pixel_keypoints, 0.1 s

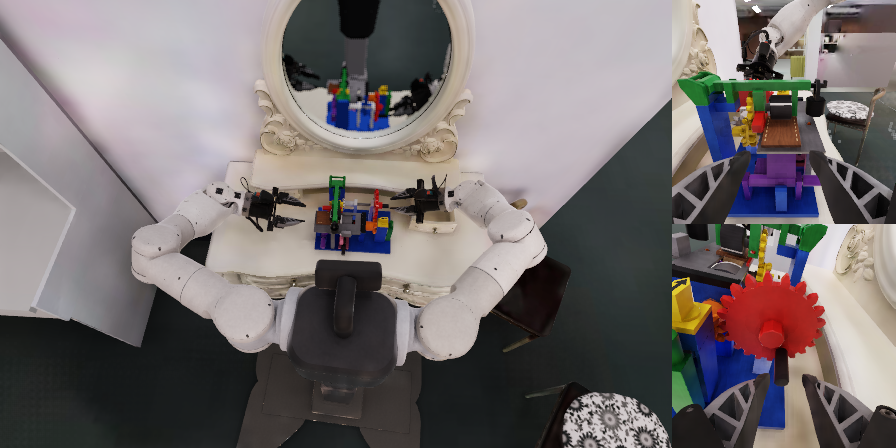R 200 -66 1326, -86 7 50, 7 -97 25, 31. L -112 -33 1247, 96 17 21, -6 89 -46, 51. Camera 1242, 1 -47 -88

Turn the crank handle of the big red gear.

R592467503557481503557463501 L427474500464497502466472498
